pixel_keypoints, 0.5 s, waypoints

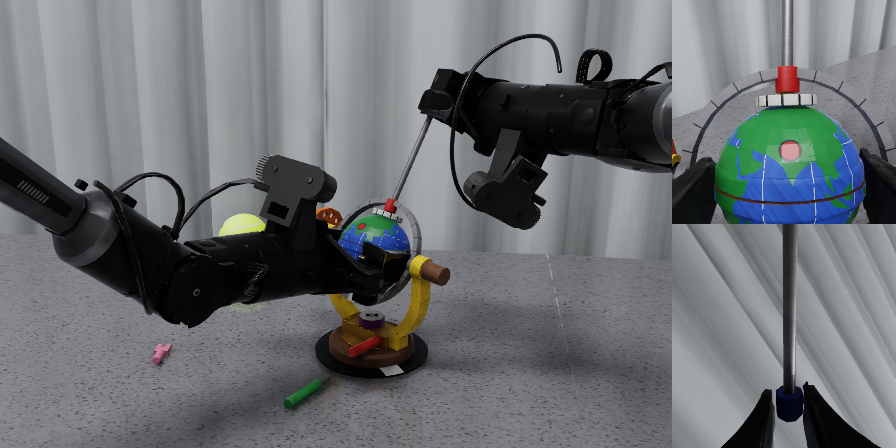R 102 -115 799, -57 -20 79, -73 -32 -61, 13. L 33 27 793, 70 -7 71, 70 25 -67, 73. Camera 391, 0 -95 -32

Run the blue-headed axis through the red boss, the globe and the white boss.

R690371502607362501587344504 L442561500553553517514531484
